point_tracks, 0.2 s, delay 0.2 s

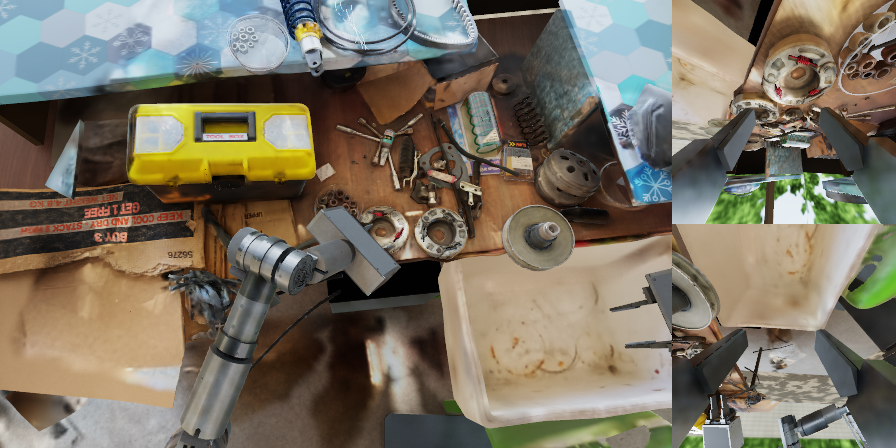R 496 175 672, -35 35 87, 20 93 -30, 54. L 82 27 767, 44 -12 89, -66 -71 24, 54. Camera 851, -2 -31 -95
0: (709.6, 316.0, 0.567)
1: (618.3, 305.1, 0.683)
2: (636.5, 348.8, 0.660)
10: (352.9, 248.3, 0.660)
11: (365.1, 224.3, 0.776)
12: (391.1, 251.5, 0.758)

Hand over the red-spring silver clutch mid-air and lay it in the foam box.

0: (709.6, 316.0, 0.567)
1: (618.4, 305.3, 0.682)
2: (636.4, 348.6, 0.661)
10: (376.8, 252.4, 0.724)
11: (384.8, 230.2, 0.840)
12: (408.6, 255.2, 0.823)
